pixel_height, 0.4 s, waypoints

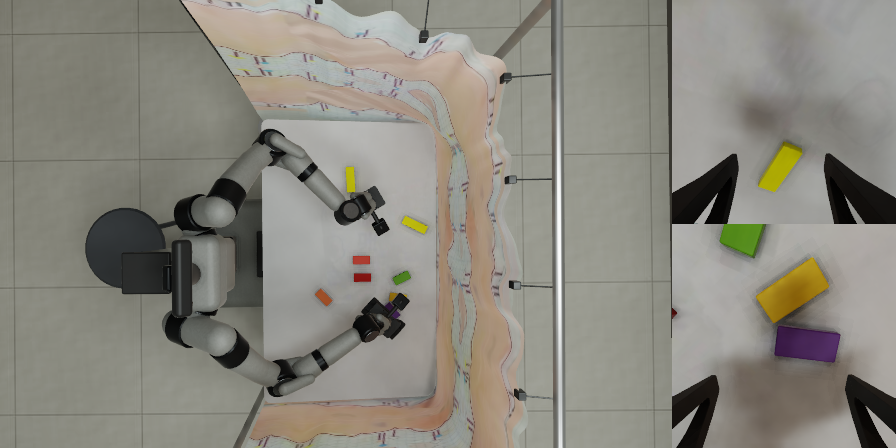R 144 1926 -283, 16 97 16, 76 -2 -65, 88. L 77 1885 76, 0 100 0, -86 -1 -50, 59. Camera 1991, -1 100 1, 100 1 0

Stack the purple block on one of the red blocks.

R388317062502513499501 L365204107500500500499
